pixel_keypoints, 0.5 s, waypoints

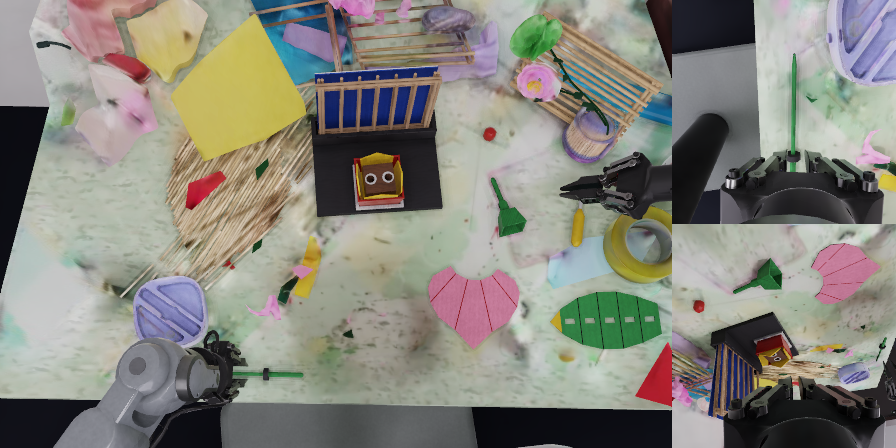R 335 -47 1140, -76 6 65, -26 89 -38, 10. L -147 237 1250, 24 18 95, 2 -98 18, 21. Camera 1326, 0 -28 -96

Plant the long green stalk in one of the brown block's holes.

R812441500730441499727464501 L382708512410699511408742507
